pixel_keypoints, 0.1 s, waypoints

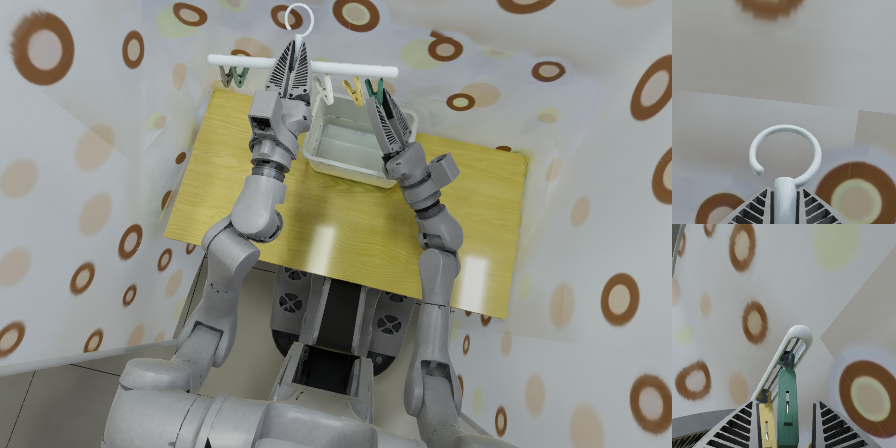R 84 -244 751, -47 -81 -35, 57 -58 58, 34. L -72 -328 715, 18 -96 22, 98 15 -16, 14. Camera 1087, 0 -23 -97

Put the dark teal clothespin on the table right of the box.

R566394498535322500548308496 L449324500468240502458239499
